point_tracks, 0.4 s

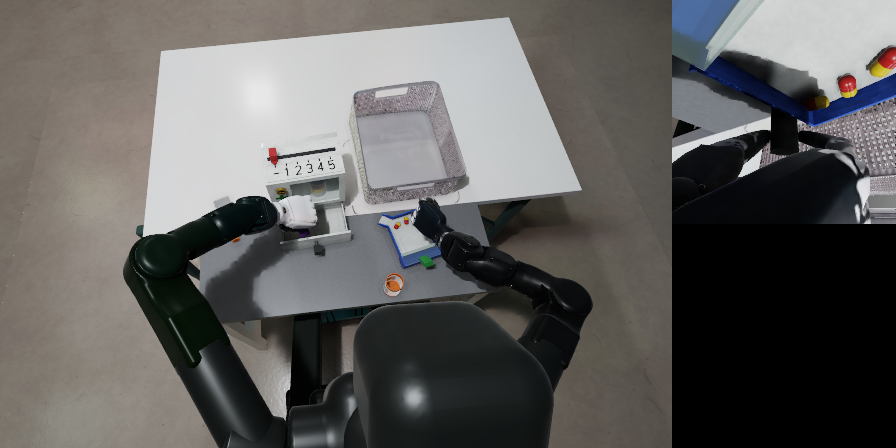R 263 -27 1086, 28 -19 94, -90 -40 19, 23, tips -15 83 173, -17 131 182, -23 96 122, -42 99 120, -60 102 115. L -90 10 1027, -11 33 94, 93 -31 21, 25, tips -4 98 168, -6 143 179, 4 105 117, 24 109 118, 42 111 116. Camera 1043, -2 -40 -91
0: (426.4, 222.5, 0.974)
1: (436.3, 217.5, 1.082)
2: (422.0, 211.5, 1.090)
3: (-0.015, 0.083, 0.173)
4: (-0.017, 0.131, 0.182)
5: (-0.023, 0.096, 0.122)
6: (-0.042, 0.099, 0.120)
7: (-0.060, 0.102, 0.115)
10: (303.4, 211.3, 0.914)
11: (310.1, 225.0, 1.032)
12: (294.3, 230.2, 1.022)
13: (-0.004, 0.098, 0.168)
14: (-0.006, 0.143, 0.179)
15: (0.004, 0.105, 0.117)
16: (0.024, 0.109, 0.118)
17: (0.042, 0.111, 0.116)

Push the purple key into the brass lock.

0: (428.6, 222.7, 0.962)
1: (432.5, 215.1, 1.074)
2: (425.6, 212.8, 1.077)
10: (295.8, 210.0, 0.862)
11: (297.5, 217.3, 0.981)
12: (289.7, 218.8, 0.978)
